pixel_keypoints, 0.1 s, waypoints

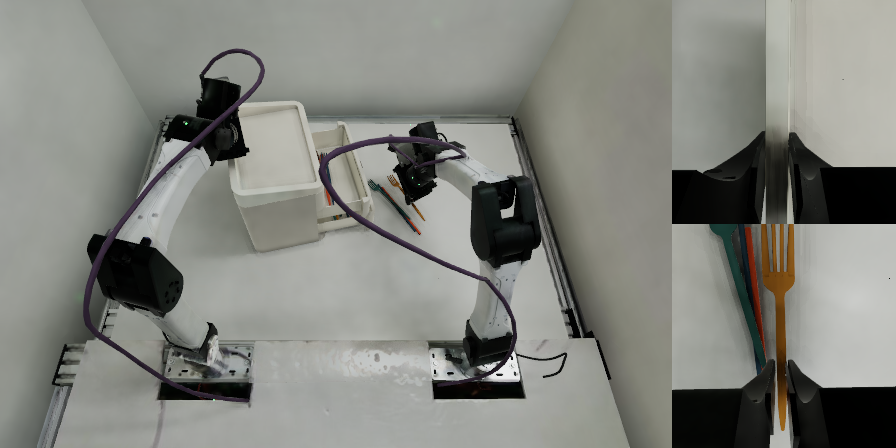R 203 -71 1074, -19 18 97, 88 -41 25, 6. L -240 -170 890, -18 -25 95, 97 -21 13, 15. Camera 950, 0 -50 -87

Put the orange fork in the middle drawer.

R594436474572456478578451476 L391397506400391505392393507
